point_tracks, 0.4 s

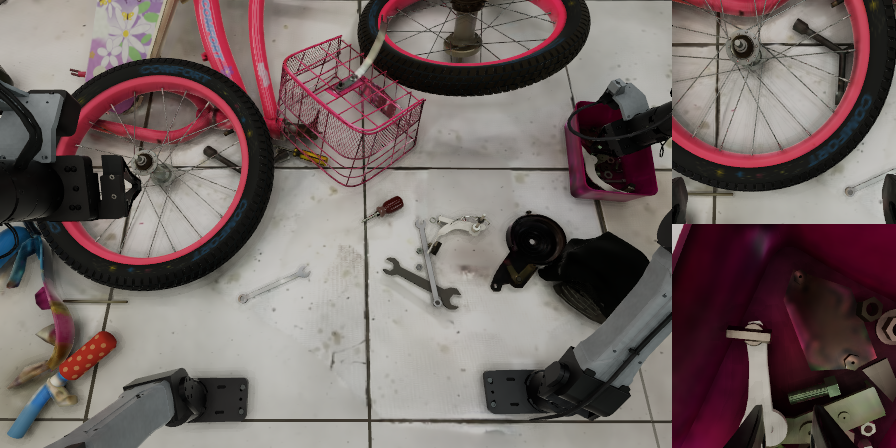R 555 -164 767, -10 9 99, 93 -34 12, 24. L -301 -47 453, -1 -14 99, 100 -2 1, 98. Camera 719, 0 -32 -95
0: (656.7, 124.4, 0.648)
1: (592.5, 148.6, 0.764)
2: (610.4, 142.1, 0.770)
10: (6.8, 191.1, 0.334)
11: (140.3, 184.9, 0.453)
12: (43.9, 186.6, 0.452)

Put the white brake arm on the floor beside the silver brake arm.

0: (641.7, 129.6, 0.672)
1: (580.0, 154.1, 0.786)
2: (596.5, 148.2, 0.793)
